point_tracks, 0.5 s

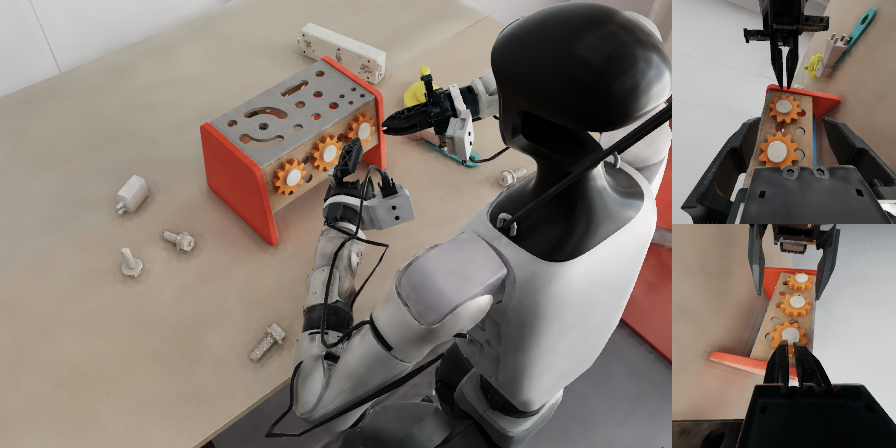R 81 -146 951, -95 28 13, -27 -59 -76, 7. L 38 -89 922, 23 -74 63, 25 67 70, 71. Camera 780, 0 -62 -78
0: (468.0, 102.9, 0.936)
1: (391.6, 133.0, 0.961)
2: (388.0, 120.5, 0.940)
10: (343.3, 224.0, 0.847)
11: (368.4, 185.0, 0.954)
12: (354.6, 139.0, 0.890)

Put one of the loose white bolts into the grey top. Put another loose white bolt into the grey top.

0: (481.2, 107.1, 0.927)
1: (412.0, 141.6, 0.993)
2: (399.8, 120.8, 0.964)
10: (323.4, 229.0, 0.785)
11: (341.6, 204.6, 0.904)
12: (324.7, 159.1, 0.867)
